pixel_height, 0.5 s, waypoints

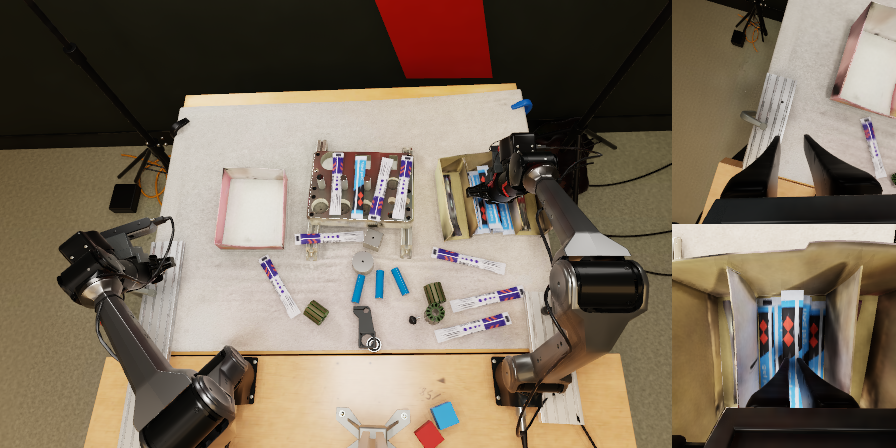R 288 909 430, -2 97 22, 100 1 5, 8. L -446 803 236, -9 95 30, 95 -1 31, 28. Camera 955, -8 92 38, 100 8 0

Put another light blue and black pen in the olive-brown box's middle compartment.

R492198043500501499492 L152273151500500500501
